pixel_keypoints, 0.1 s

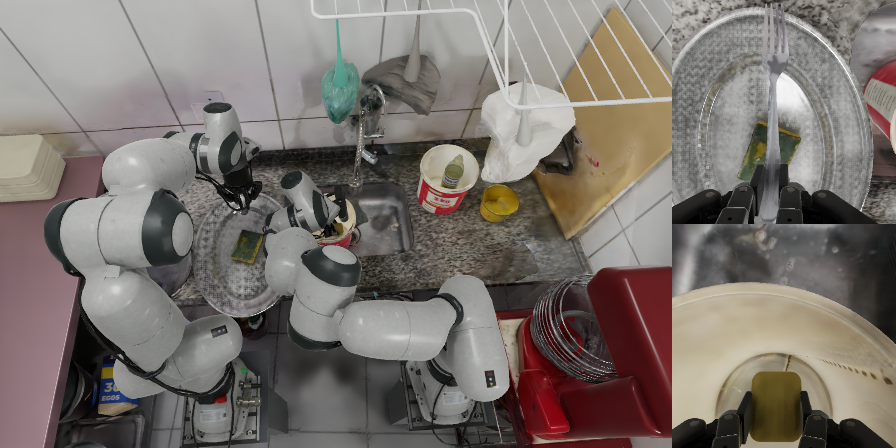R -4 15 1430, 35 40 85, 13 88 -47, 41. L -281 -57 1256, 2 64 77, 99 -10 6, 17. Camera 1358, -1 -48 -87

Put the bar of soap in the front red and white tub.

R486484515498501508498509521 L402430500412472500406473500
